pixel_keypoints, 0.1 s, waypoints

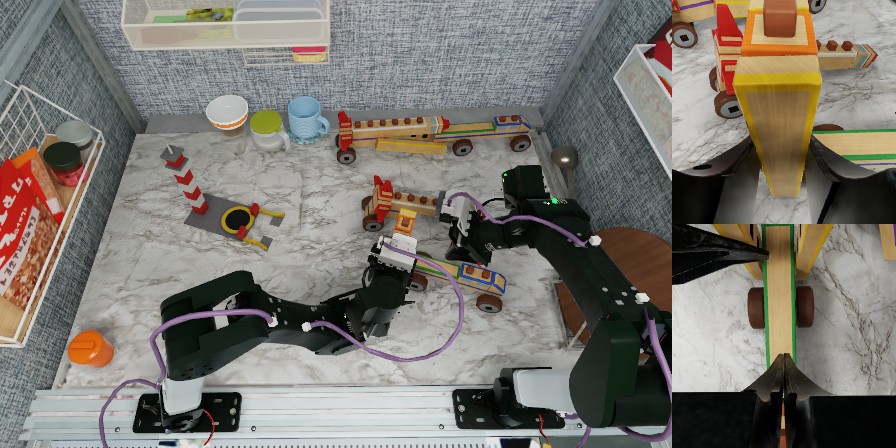R 228 61 820, -66 19 73, 33 -80 51, 0. L 126 55 831, 34 -74 57, 94 28 -19, 32. Camera 859, -2 -54 -84

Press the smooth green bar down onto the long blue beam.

R670531500612551500614539500 L545612497566539498557534491
